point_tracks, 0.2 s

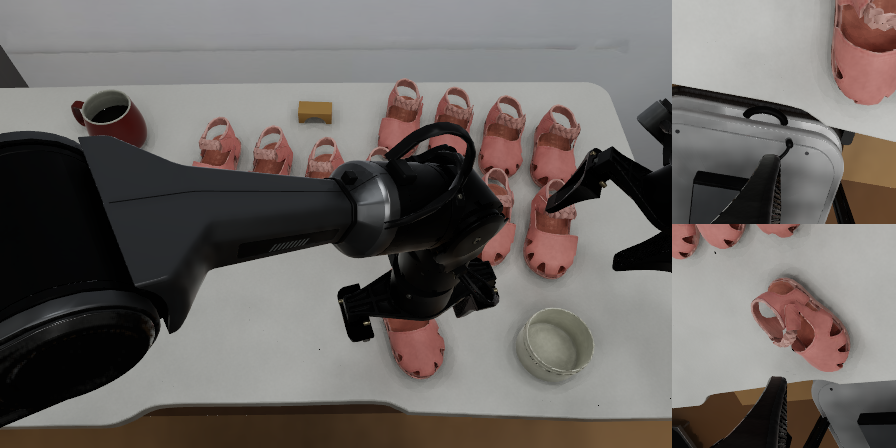R 273 7 564, -47 37 80, 77 61 17, 96. L 81 98 564, 3 50 86, 97 -23 10, 99. Camera 712, 0 -52 -86
0: (707.7, 181.2, 0.468)
1: (553.5, 197.1, 0.554)
2: (628.4, 263.0, 0.573)
10: (425.1, 267.7, 0.460)
11: (464.2, 302.8, 0.570)
12: (357.8, 329.9, 0.558)

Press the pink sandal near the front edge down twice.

0: (707.7, 181.2, 0.468)
1: (553.1, 196.8, 0.554)
2: (628.7, 263.2, 0.574)
10: (419.3, 267.6, 0.457)
11: (458.0, 304.9, 0.567)
12: (350.3, 331.6, 0.553)
